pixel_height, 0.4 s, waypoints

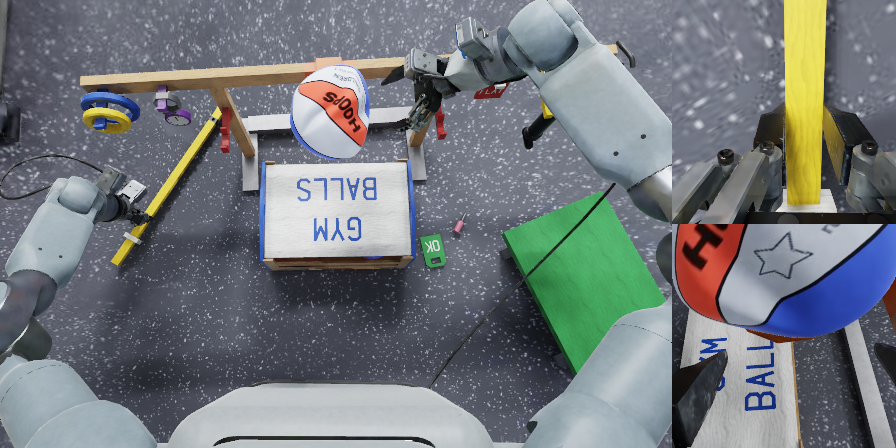R 84 774 414, -71 71 0, 0 0 100, 94. L -516 1178 307, 8 99 14, 87 0 -49, 22. Camera 1213, -1 97 24, 100 1 0

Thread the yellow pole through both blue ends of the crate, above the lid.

R383107439500500500501 L144213065501501499488
